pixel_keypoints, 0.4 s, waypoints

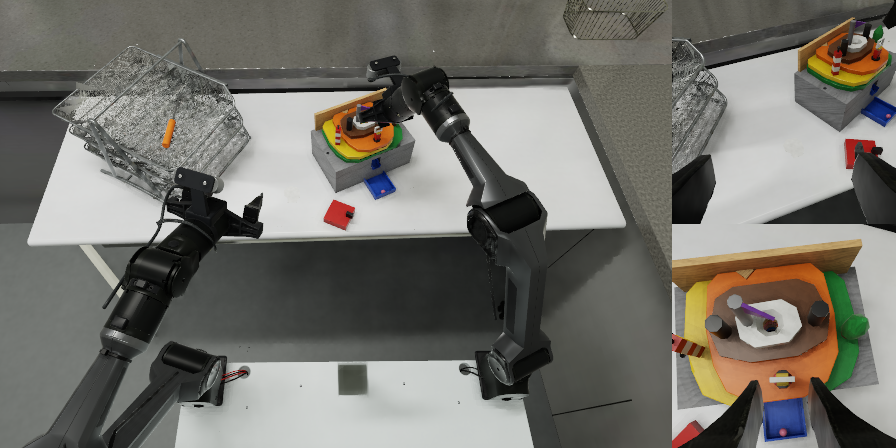R 106 -237 904, -20 -4 98, 94 -30 18, 26. L -175 -48 713, 24 -52 82, 95 28 -11, 83. Camera 895, 1 -49 -87

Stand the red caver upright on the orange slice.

R567317498539342498556335497 L364513498428471498371446500
